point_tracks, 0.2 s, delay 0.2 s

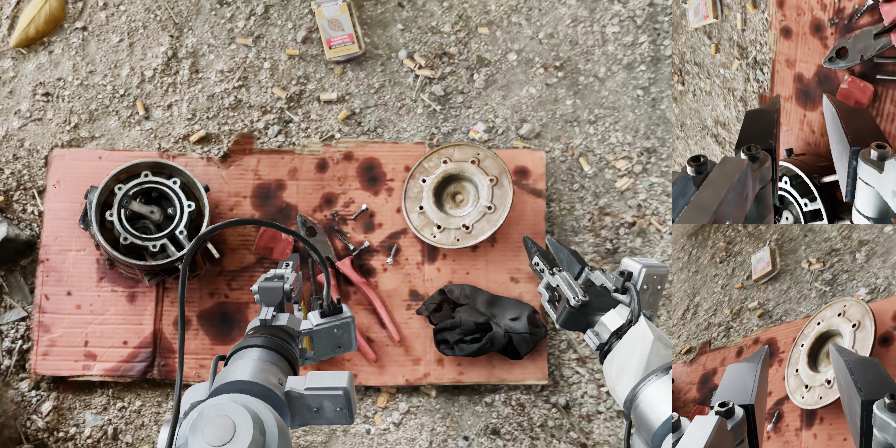R 217 21 1022, -39 -63 67, 86 0 50, 31. L -44 47 1040, 13 -48 87, 11 88 47, 21. Camera 1192, 0 -25 -97
0: (607.0, 324.1, 0.942)
1: (523.1, 244.5, 1.009)
2: (559.5, 244.0, 1.035)
10: (274.5, 332.3, 0.936)
11: (297.7, 284.3, 1.050)
12: (292.8, 251.6, 1.031)

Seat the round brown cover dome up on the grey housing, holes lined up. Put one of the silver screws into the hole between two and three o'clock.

0: (617.4, 311.0, 0.978)
1: (529.8, 235.2, 1.036)
2: (556.7, 239.8, 1.070)
10: (326.1, 316.4, 0.964)
11: (334.3, 277.4, 1.081)
12: (351.9, 249.9, 1.064)
